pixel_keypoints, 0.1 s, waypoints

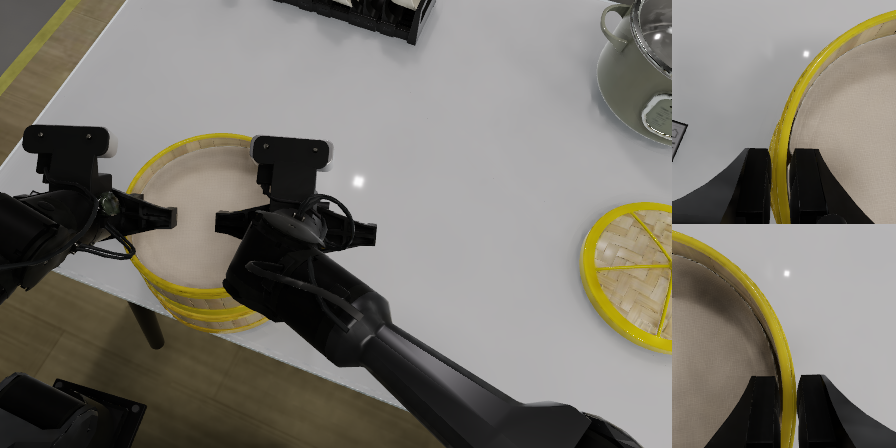R -36 -8 651, 5 -17 98, 100 9 -4, 8. L -242 -24 655, 4 -18 98, 100 9 -3, 8. Camera 737, 0 -44 -90

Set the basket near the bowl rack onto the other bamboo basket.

R440522486450486488468488488 L227495499292468498275464499
